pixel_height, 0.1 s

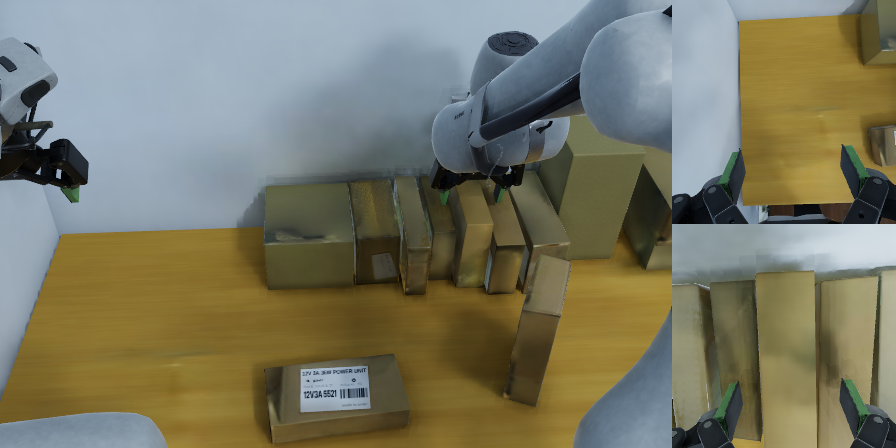R 232 759 975, -2 97 25, 100 0 5, 88. L -352 510 661, -2 89 46, 100 -1 7, 88. Camera 892, 0 64 77, 100 0 0

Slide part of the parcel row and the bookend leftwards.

R470197133501500499500
